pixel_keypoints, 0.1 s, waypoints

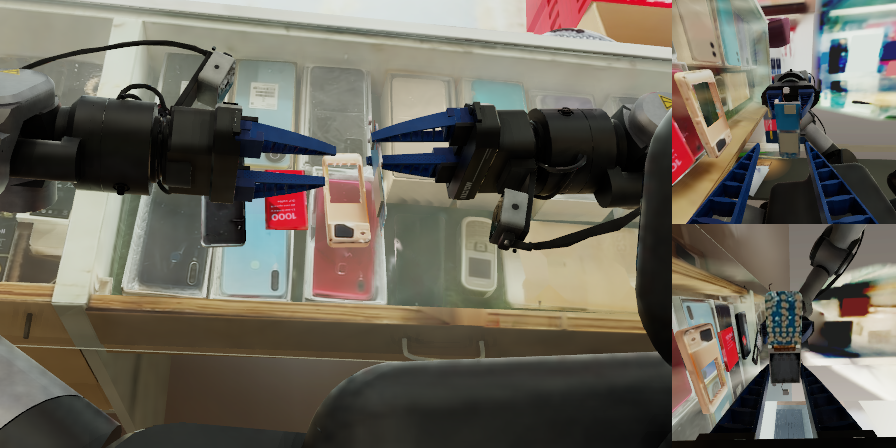R 46 -76 721, -99 3 -12, 9 -50 -86, 35. L -18 -55 705, 98 6 19, 19 -47 -86, 52. Camera 690, 12 -49 -86

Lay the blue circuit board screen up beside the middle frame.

R666371489547405501548365510 L346375491480377499460434505
